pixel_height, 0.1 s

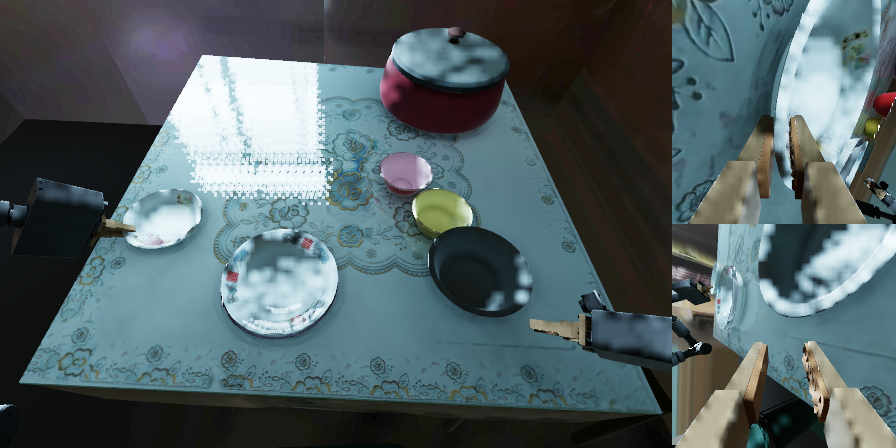R 306 455 147, -73 58 37, 65 76 9, 20. L -402 527 354, 63 71 31, 62 -70 35, 7. Base. Head -2 54. Camera 557, 2 81 58, 100 -2 0

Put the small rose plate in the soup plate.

R542327102500500500499 L127230042499506500493 B500500500 E500499
